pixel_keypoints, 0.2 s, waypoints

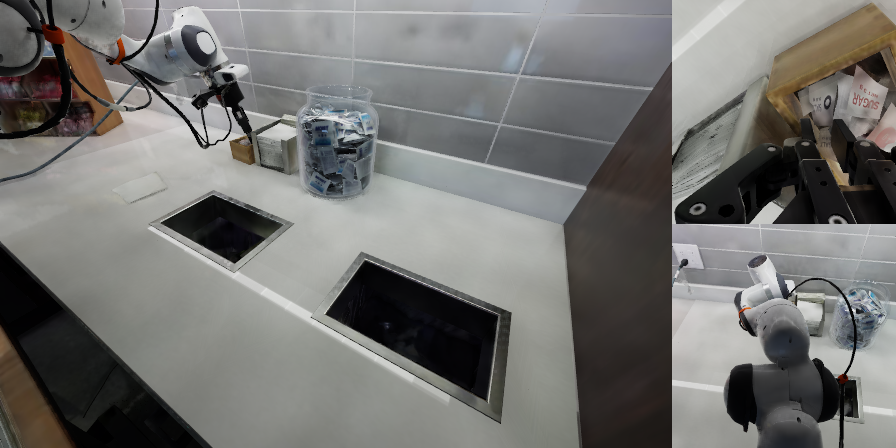R -276 -283 896, 30 73 61, -36 -51 78, 21. Camera 403, 2 -79 -61

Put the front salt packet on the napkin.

R397317501417374505416371497
